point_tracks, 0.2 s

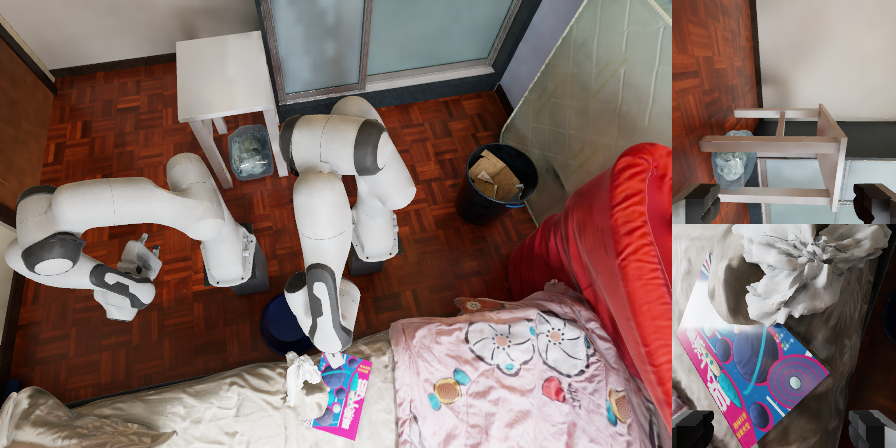R -17 351 1066, 28 75 60, -37 -49 79, 77. L -677 68 1358, 13 -87 47, 1 -47 -88, 77. Camera 1188, 0 -43 -90
0: (317.4, 321.6, 0.994)
1: (336.5, 359.6, 1.028)
2: (324.4, 334.0, 1.105)
10: (138.3, 273.3, 1.302)
11: (144.9, 236.8, 1.316)
12: (156.4, 248.1, 1.401)

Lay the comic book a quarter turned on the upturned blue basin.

0: (318.9, 340.8, 0.951)
1: (338.9, 376.2, 0.997)
2: (321.7, 349.0, 1.066)
10: (138.3, 273.3, 1.303)
11: (144.8, 236.7, 1.315)
12: (156.5, 248.1, 1.402)
